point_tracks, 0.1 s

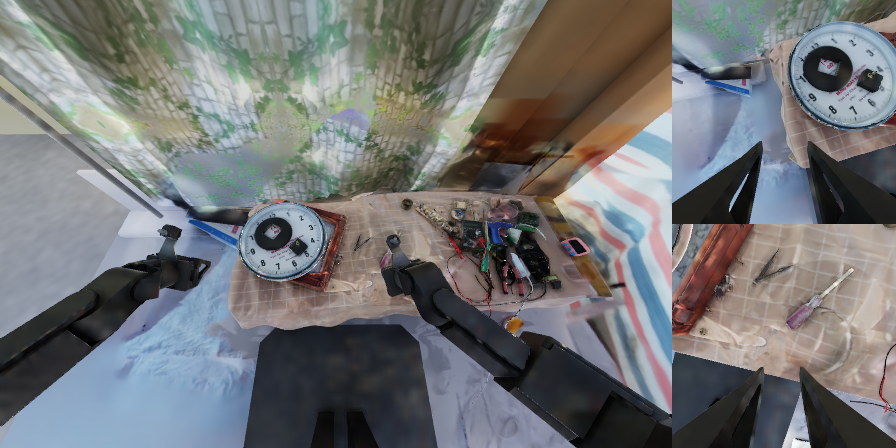R 159 146 601, -10 20 98, 95 -26 15, 39. L -358 102 551, 10 -5 99, 98 16 -9, 51. Base. Camera 700, 1 -51 -86
0: (411.3, 278.0, 0.484)
1: (382.8, 279.1, 0.597)
2: (402.0, 272.8, 0.606)
10: (153.2, 277.4, 0.432)
11: (210.1, 265.7, 0.548)
12: (184.8, 260.9, 0.554)
base: (0.000, 0.000, 0.000)

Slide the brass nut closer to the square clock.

0: (405.0, 281.4, 0.482)
1: (375.7, 284.6, 0.591)
2: (395.2, 274.9, 0.605)
10: (153.3, 277.4, 0.432)
11: (210.3, 265.8, 0.548)
12: (184.6, 260.9, 0.554)
